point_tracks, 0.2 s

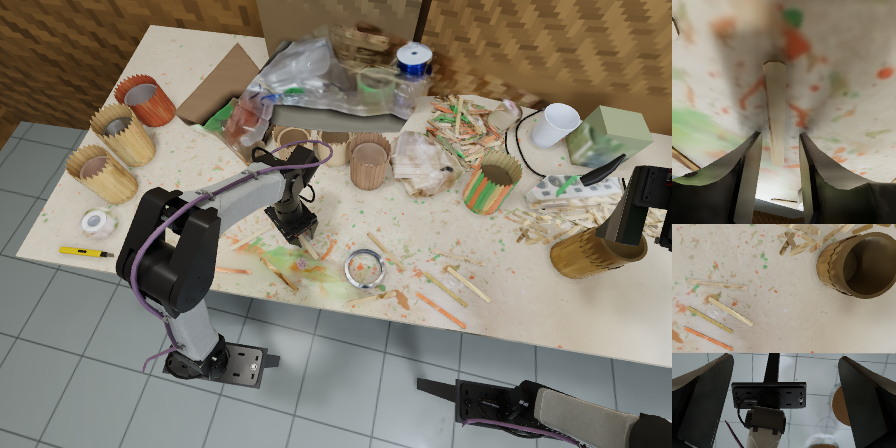R 443 14 469, 9 -11 99, 98 16 -8, 87. L -81 35 784, 1 39 92, 79 -57 24, 30. Camera 747, 0 -39 -92
0: (729.0, 248.9, 0.350)
1: (599.1, 227.9, 0.473)
2: (675.8, 239.7, 0.465)
10: (297.4, 218.1, 0.674)
11: (311.2, 232.4, 0.790)
12: (294.8, 244.0, 0.778)

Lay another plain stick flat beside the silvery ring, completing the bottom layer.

0: (725.9, 249.4, 0.352)
1: (596.9, 228.7, 0.474)
2: (673.3, 240.0, 0.467)
10: (297.4, 218.1, 0.674)
11: (310.7, 232.8, 0.789)
12: (295.4, 243.6, 0.779)
